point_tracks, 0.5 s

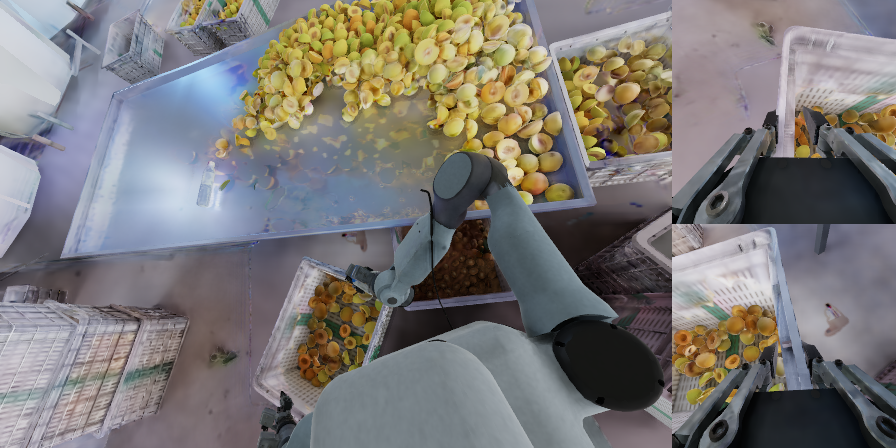R 70 204 1024, -28 9 96, 47 -86 22, 32. L -204 642 990, -31 2 95, 26 -96 10, 31. Camera 1234, -36 -29 -89
0: (366.4, 280.8, 0.909)
1: (351.1, 283.3, 1.018)
2: (357.2, 271.1, 1.029)
10: (285.0, 419.1, 0.875)
11: (282.8, 390.3, 0.992)
12: (279.0, 404.3, 0.987)

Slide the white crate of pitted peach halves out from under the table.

0: (366.7, 280.6, 0.910)
1: (351.3, 283.1, 1.019)
2: (357.4, 271.0, 1.030)
10: (285.0, 423.2, 0.875)
11: (282.8, 394.8, 0.993)
12: (279.1, 409.4, 0.986)
